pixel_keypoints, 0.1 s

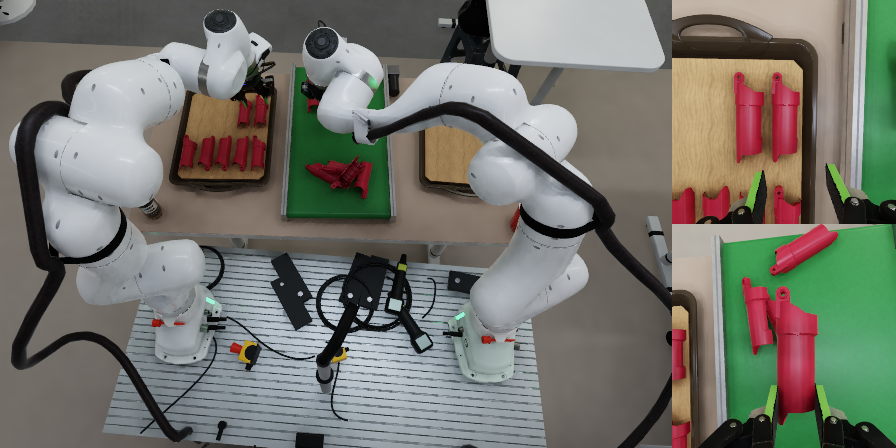R -23 -350 1189, 1 6 100, 100 8 -2, 36. L -233 -356 1217, 4 24 97, 99 -13 -1, 57. Camera 1085, 1 -42 -91

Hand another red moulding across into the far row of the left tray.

R492312466486332469494330471 L423263461448305460422316459
